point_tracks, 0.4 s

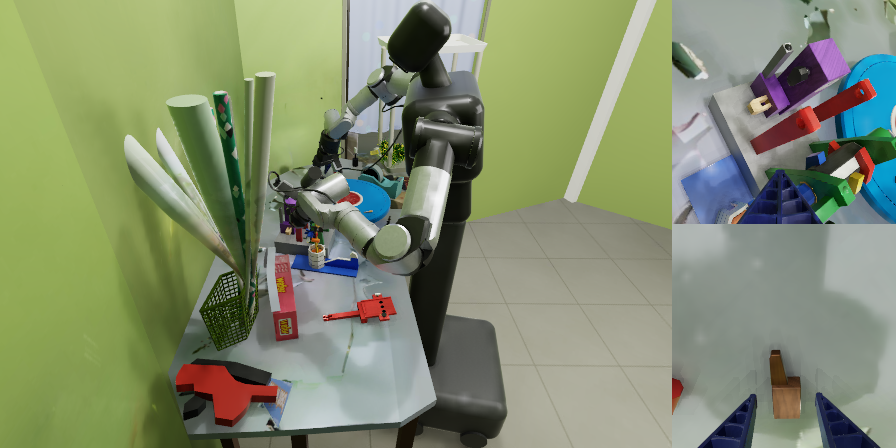R -67 -233 1858, -16 66 73, -82 33 -47, 40. L -111 -25 1268, -31 14 94, 59 -74 31, 0. Camera 886, 0 -82 -57
0: (325.2, 153.2, 1.770)
1: (327.0, 172.0, 1.872)
2: (316.2, 175.4, 1.844)
10: (310.4, 209.5, 1.155)
11: (302.8, 213.9, 1.271)
12: (298.9, 218.5, 1.264)

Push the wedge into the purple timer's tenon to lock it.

0: (325.1, 154.4, 1.774)
1: (326.9, 173.1, 1.876)
2: (316.1, 176.5, 1.848)
